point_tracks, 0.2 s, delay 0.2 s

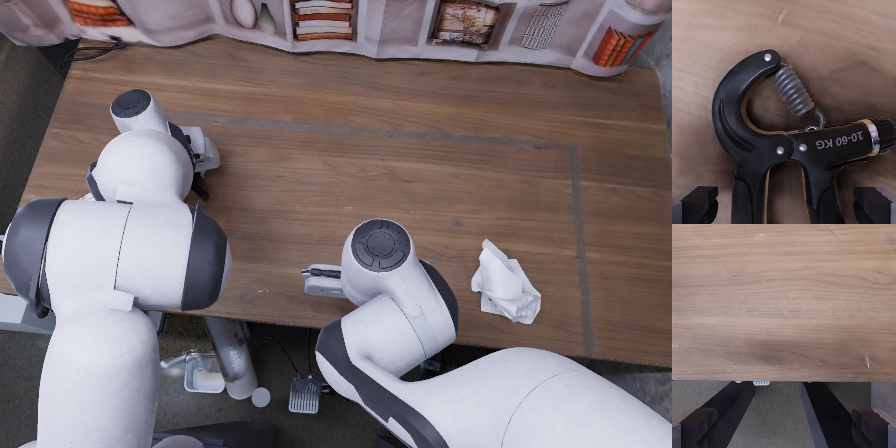R 50 120 834, 0 34 94, 99 10 -3, 77. L -351 -105 1100, 0 36 93, 97 -21 8, 76. Camera 1020, 0 -35 -94
0: (370.7, 278.0, 0.721)
1: (337.5, 291.9, 0.836)
2: (394.0, 297.8, 0.832)
10: (162.0, 150.4, 0.988)
11: (201.0, 173.0, 1.104)
12: (158.0, 181.6, 1.096)

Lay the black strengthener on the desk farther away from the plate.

0: (370.5, 278.0, 0.721)
1: (337.0, 291.8, 0.836)
2: (394.2, 297.8, 0.833)
10: (163.2, 152.0, 0.996)
11: (200.7, 174.5, 1.111)
12: (160.2, 182.4, 1.104)
